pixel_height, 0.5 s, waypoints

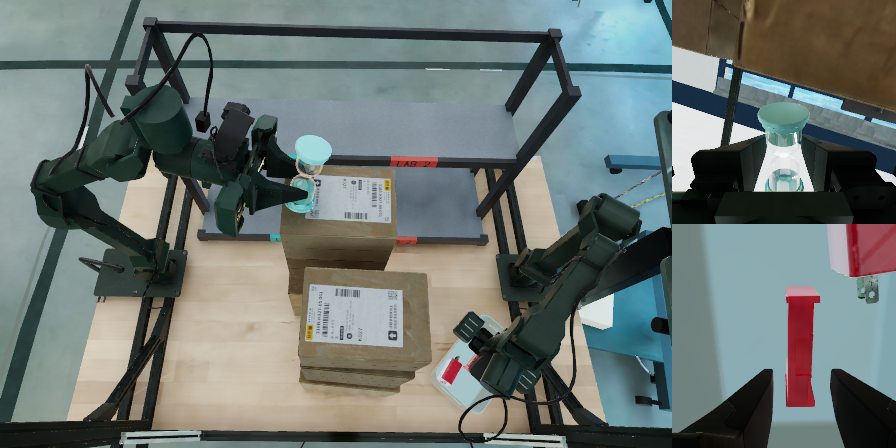R 363 961 126, -2 100 0, -72 -1 70, 25. L -33 479 286, 98 6 -21, 19 26 95, 35. Camera 1028, 2 90 43, 100 -3 0

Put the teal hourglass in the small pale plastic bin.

R484355070500500500499 L301187551489506513483
